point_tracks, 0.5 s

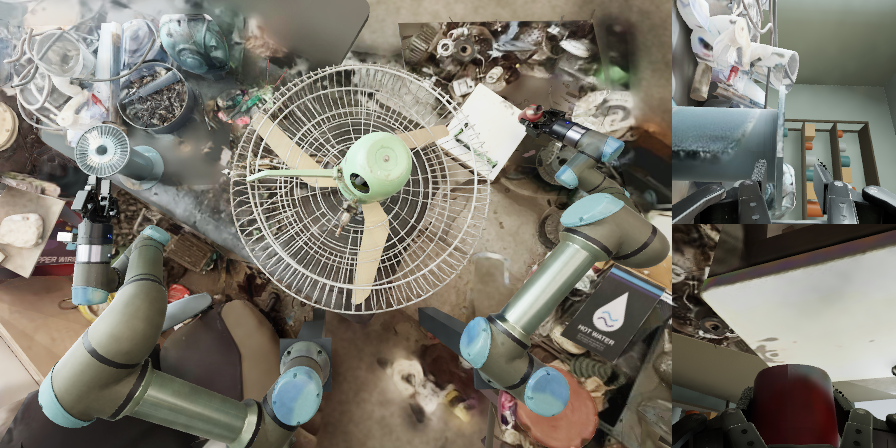R 756 -423 1204, -48 -60 64, -81 58 -7, 64. L -642 -114 835, -2 -99 10, -1 -10 -99, 41. Camera 1006, 1 -10 -99
0: (557.8, 128.2, 1.127)
1: (537.0, 110.1, 1.207)
2: (520.6, 121.9, 1.201)
10: (96.9, 226.1, 0.822)
11: (90.8, 179.3, 0.804)
12: (108.3, 184.8, 0.865)

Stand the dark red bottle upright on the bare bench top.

0: (577.2, 133.2, 1.001)
1: (546.1, 116.7, 1.078)
2: (537.2, 124.5, 1.075)
10: (99.1, 245.7, 0.695)
11: (104.8, 193.2, 0.720)
12: (126.6, 205.7, 0.773)
